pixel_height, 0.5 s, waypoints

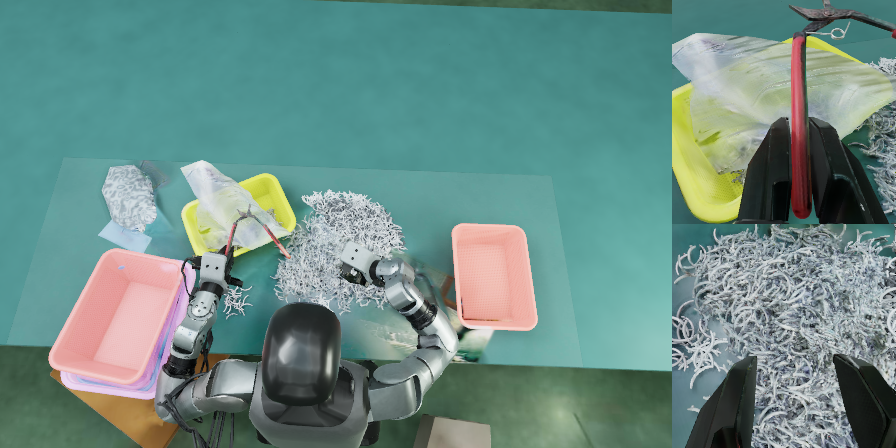R 41 1006 283, -59 75 29, 45 1 89, 41. L -240 961 311, 17 33 93, 97 8 -21, 9. Camera 1113, 1 93 37, 100 -1 0

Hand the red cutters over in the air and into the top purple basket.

R323302061497476494507 L127267223476503550491
